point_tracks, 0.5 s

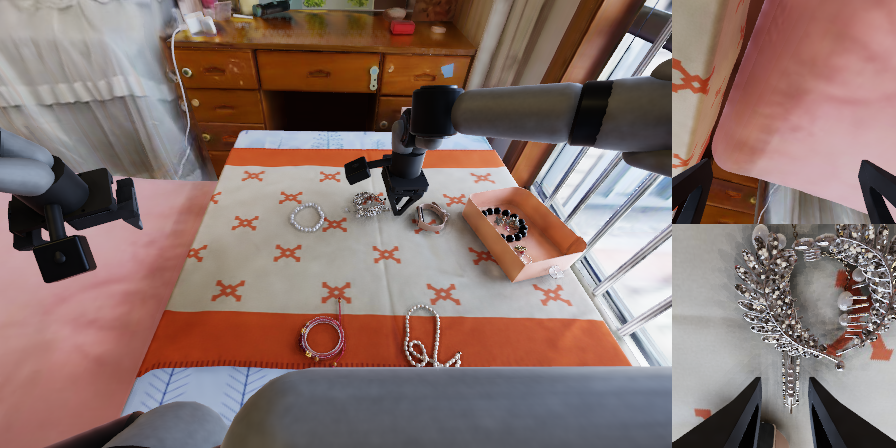R 124 -37 615, -2 70 72, -7 -72 70, 28. L -341 12 443, -11 50 86, -90 32 -30, 89. Base. Camera 438, 0 -69 -73
0: (407.7, 155.2, 0.529)
1: (399.2, 214.1, 0.598)
2: (394.3, 198.1, 0.632)
10: (44.4, 181.9, 0.340)
11: (60.2, 245.1, 0.427)
12: (144.1, 220.7, 0.459)
base: (0.000, 0.000, 0.000)

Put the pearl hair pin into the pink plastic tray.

0: (407.5, 156.2, 0.531)
1: (398.4, 211.5, 0.607)
2: (395.2, 201.4, 0.628)
10: (44.2, 182.0, 0.340)
11: (60.3, 245.2, 0.427)
12: (144.1, 220.7, 0.459)
